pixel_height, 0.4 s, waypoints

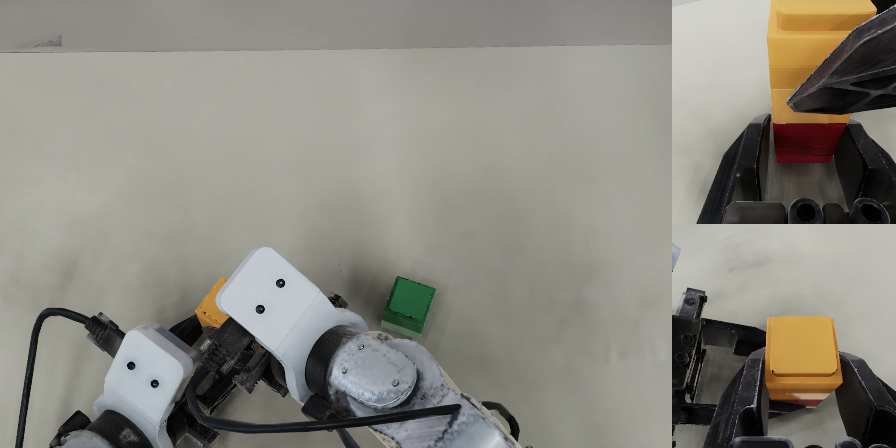R -76 628 188, -67 57 47, 57 1 82, 32. L -81 664 186, 55 33 77, 81 0 -59, 32. Camera 685, 0 92 38, 100 0 0

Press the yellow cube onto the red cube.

R239321060500499501520 L232333024501501498521
